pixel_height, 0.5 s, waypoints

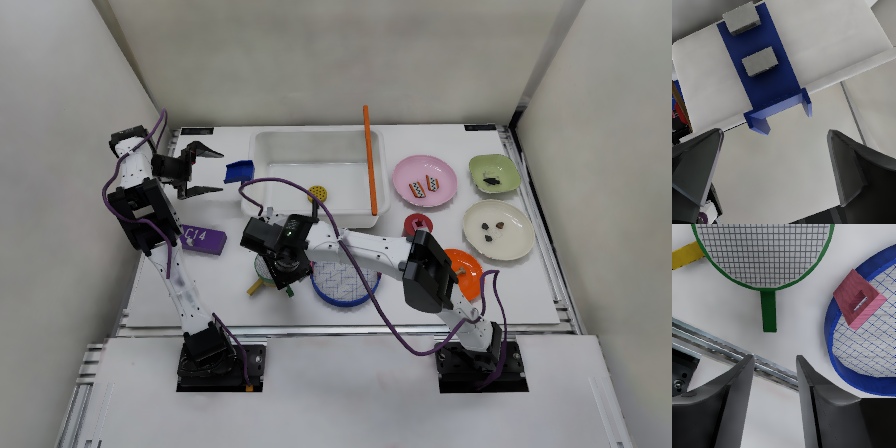R -109 860 368, -18 95 25, 86 3 51, 34. L -322 813 660, 72 64 29, -2 -39 92, 87. Camera 959, 0 85 52, 100 0 0

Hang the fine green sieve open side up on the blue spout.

R288284090502499497499 L218173144499500500501
